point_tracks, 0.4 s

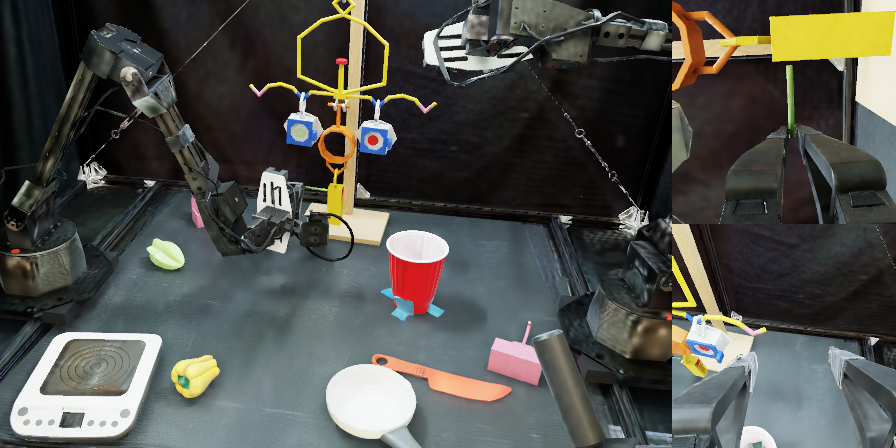R 193 -232 937, 0 -3 100, 100 -5 -1, 53. L -68 -64 1168, 44 -42 79, -4 87 49, 3. Camera 618, 4 -88 -47
0: (484.1, 47.7, 0.817)
1: (440.9, 69.4, 0.938)
2: (490.2, 66.8, 0.937)
10: (265.2, 216.1, 1.073)
11: (299.1, 194.8, 1.173)
12: (299.2, 183.7, 1.162)

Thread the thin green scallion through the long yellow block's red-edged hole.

0: (484.2, 47.7, 0.817)
1: (441.0, 69.4, 0.937)
2: (490.1, 66.9, 0.937)
10: (265.5, 216.2, 1.072)
11: (298.6, 193.9, 1.172)
12: (298.7, 183.3, 1.161)
